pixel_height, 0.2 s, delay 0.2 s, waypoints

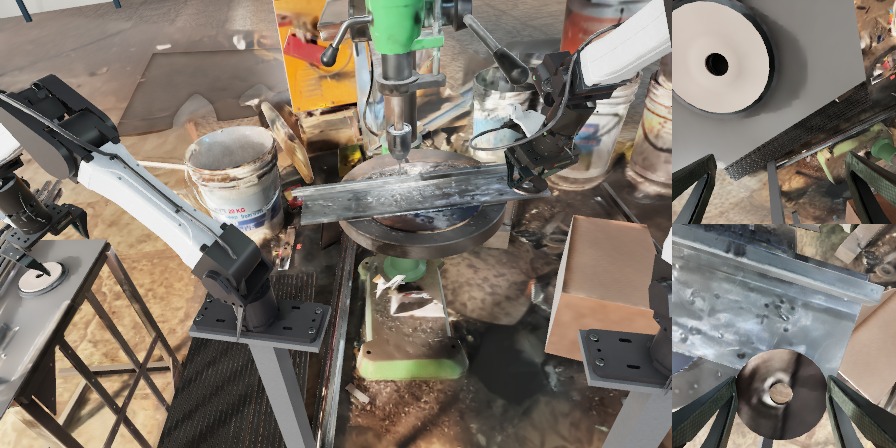R 312 504 738, -16 93 33, 93 4 35, 69. L -613 541 681, 1 98 18, 48 -16 86, 98. Camera 1065, -7 61 79, 99 11 0

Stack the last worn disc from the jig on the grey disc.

R536162605520483511486 L086225568517515497501
